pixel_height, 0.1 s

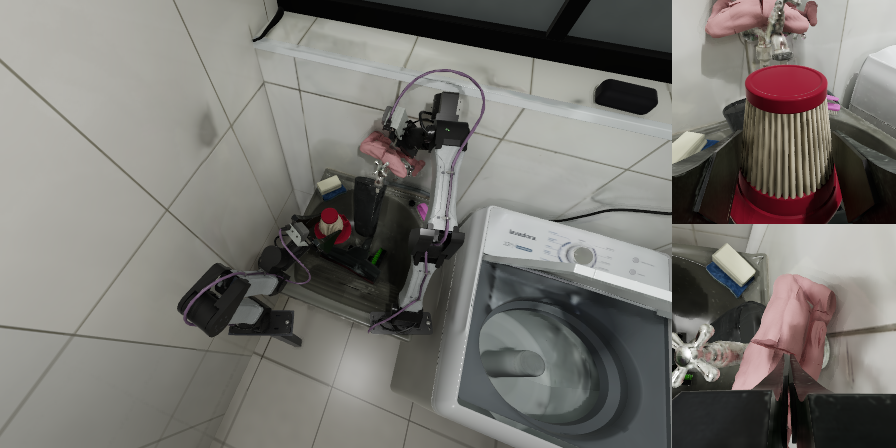R 158 639 591, -66 55 52, 38 -36 85, 0. L -34 764 394, 74 -29 61, 63 -1 -77, 73. Camera 970, -2 89 46, 100 2 0

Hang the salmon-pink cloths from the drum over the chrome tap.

R393143333499504499500 L330223210502500499467
